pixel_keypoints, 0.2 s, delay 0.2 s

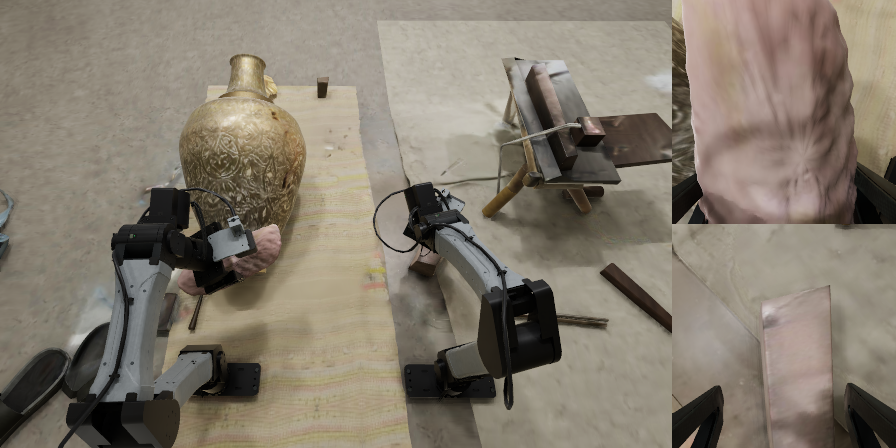R 245 27 961, 31 6 95, 83 48 -30, 77. L -211 76 796, 40 19 90, 37 86 -35, 78. Camera 950, 0 -51 -86

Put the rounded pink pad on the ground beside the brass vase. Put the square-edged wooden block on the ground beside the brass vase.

R606495500582494503625526499 L320547476374575492359527477
